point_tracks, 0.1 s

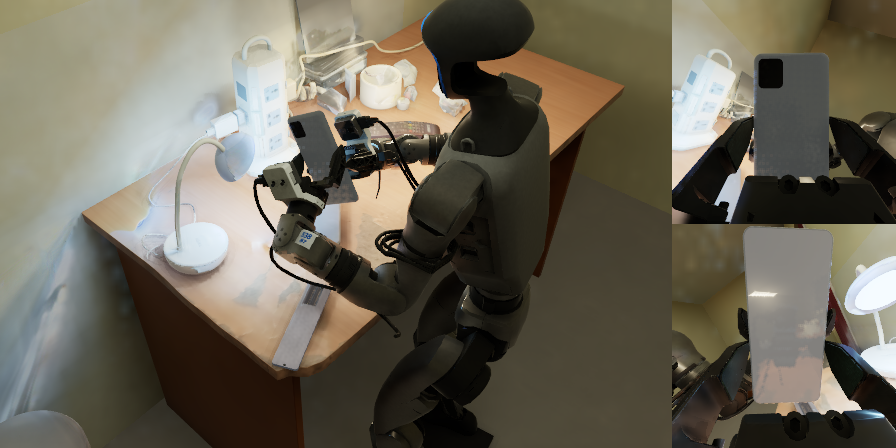R -11 -96 1131, -60 21 -78, -78 7 62, 78. L -26 -118 1113, 25 -88 40, 78 -6 -62, 81. Camera 898, 0 -73 -68
0: (368.4, 158.6, 1.225)
1: (352.1, 164.1, 1.101)
2: (307.9, 171.2, 1.162)
10: (300.8, 216.4, 1.065)
11: (344.0, 150.2, 1.081)
12: (298.0, 157.7, 1.145)

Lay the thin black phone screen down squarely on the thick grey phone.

0: (368.4, 158.7, 1.224)
1: (348.4, 164.8, 1.106)
2: (311.3, 170.7, 1.157)
10: (300.8, 216.6, 1.065)
11: (339.3, 151.1, 1.088)
12: (302.1, 157.3, 1.139)
